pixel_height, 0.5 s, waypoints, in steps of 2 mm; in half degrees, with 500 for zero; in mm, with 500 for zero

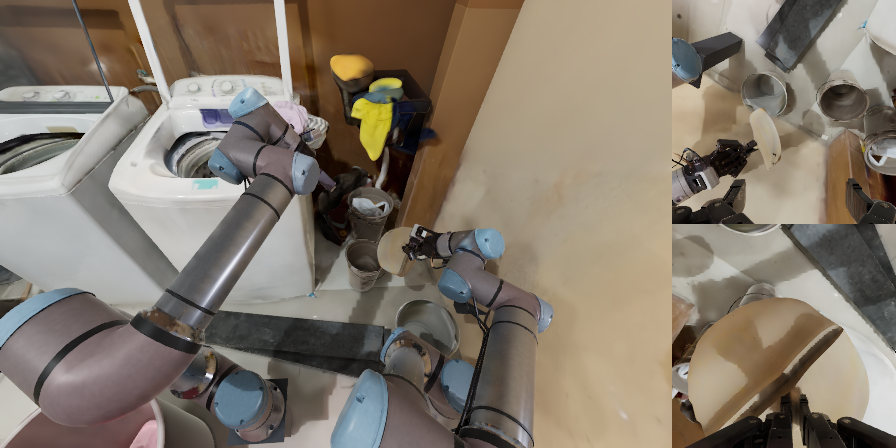R 255 708 544, -41 74 53, -79 0 -61, 9. L -12 466 578, 58 81 11, -47 22 85, 87. Camera 1420, 1 73 68, 100 -1 0

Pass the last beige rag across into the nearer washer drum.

R396228406530500522491 L365200455471487494501
